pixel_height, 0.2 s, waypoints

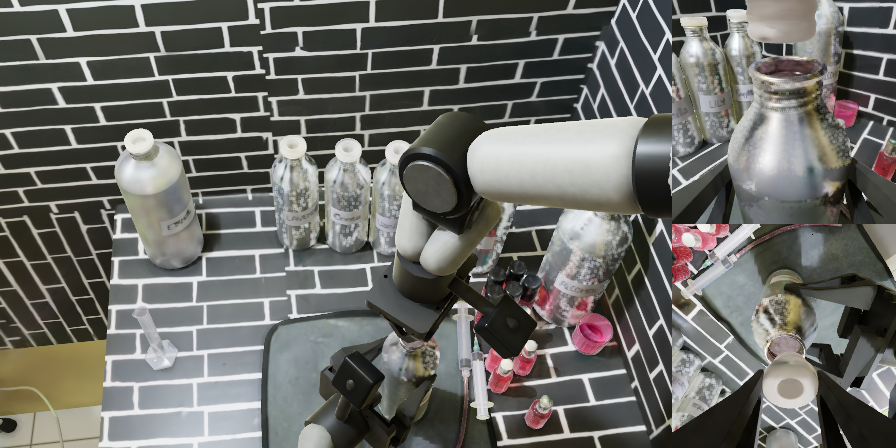R 81 667 331, 0 100 -1, -59 -1 -81, 33. L 82 768 329, 71 7 70, 70 0 -72, 65. Camera 904, 0 83 56, 100 0 0

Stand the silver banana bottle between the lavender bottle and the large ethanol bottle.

R417321233500501500487 L407363136500500500488
